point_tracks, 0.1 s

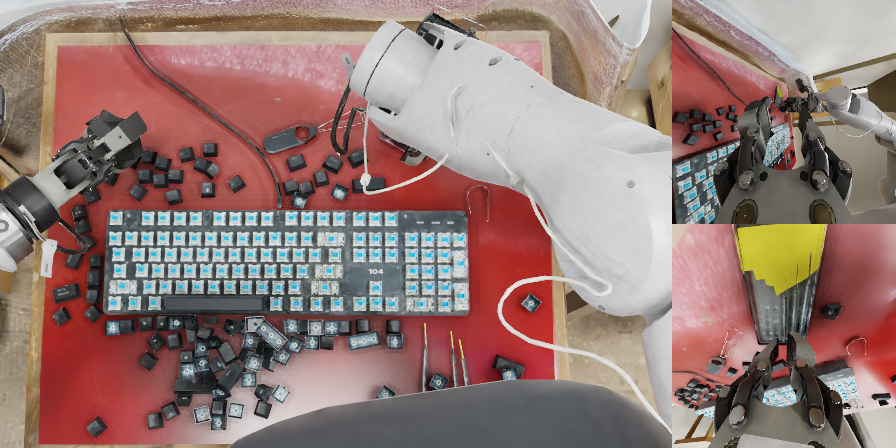R 90 -105 1030, 7 11 99, 85 52 -12, 10. L -215 -99 871, 68 -64 35, 40 -8 -91, 35. Camera 1005, 0 -22 -97
0: (410.6, 115.0, 0.911)
1: (398.5, 132.4, 1.032)
2: (419.3, 144.8, 1.029)
10: (36.0, 201.3, 0.829)
11: (134.2, 124.2, 0.846)
12: (125.0, 133.8, 0.896)

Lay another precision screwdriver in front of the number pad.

0: (410.0, 116.0, 0.916)
1: (398.3, 133.2, 1.037)
2: (418.7, 145.1, 1.034)
10: (36.0, 201.3, 0.829)
11: (134.3, 124.2, 0.846)
12: (125.0, 133.9, 0.897)
